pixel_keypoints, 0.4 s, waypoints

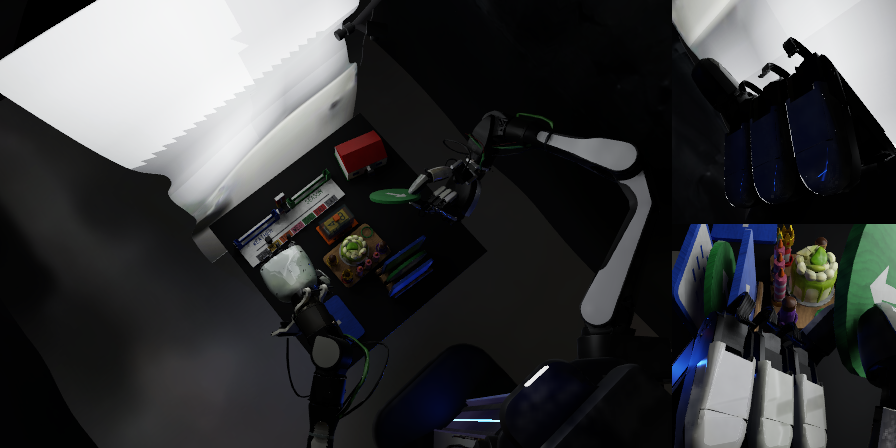R 171 -63 1300, -95 0 33, -11 -95 -30, 6, tips 40 87 64, 43 55 69, 23 74 5, 38 72 -9, 49 71 -26. L -58 86 1169, 45 -35 82, -65 -76 4, 24, tips 34 -98 74, 34 -46 75, 17 -76 7, 31 -76 -4, 42 -79 -24. Camera 1392, 0 -28 -96

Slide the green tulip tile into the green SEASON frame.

R622463462568473470568459475t500500500i500500500 L464535488490501496500534494t500500500i500500500m500500500l500500500
